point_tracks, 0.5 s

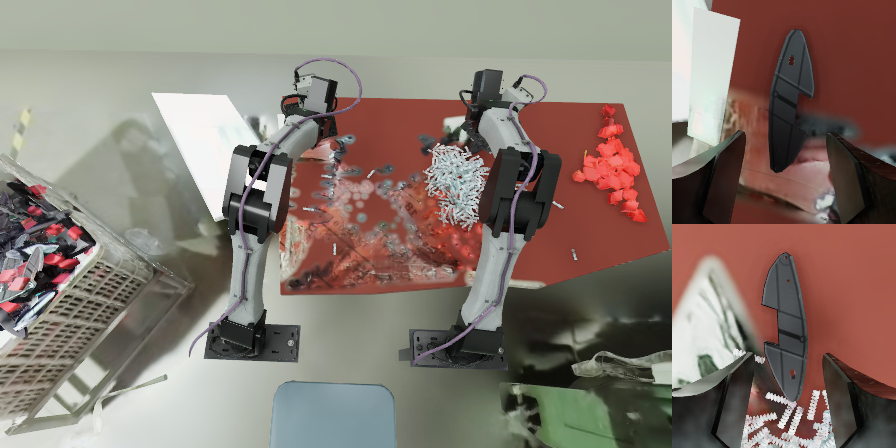R 406 -236 971, 56 -10 82, 59 74 -31, 55. L -68 -257 983, -17 -35 92, 97 -23 9, 67. Camera 854, -1 -37 -93
0: (473.6, 133.1, 0.872)
1: (474.2, 129.1, 0.983)
2: (493.9, 147.3, 0.960)
10: (316.9, 136.8, 0.872)
11: (326.7, 128.1, 0.987)
12: (296.2, 134.7, 0.979)

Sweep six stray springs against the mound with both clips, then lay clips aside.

0: (472.9, 134.0, 0.888)
1: (474.4, 129.3, 0.997)
2: (493.8, 147.5, 0.974)
10: (317.4, 139.3, 0.885)
11: (326.9, 130.3, 1.000)
12: (297.0, 136.8, 0.992)
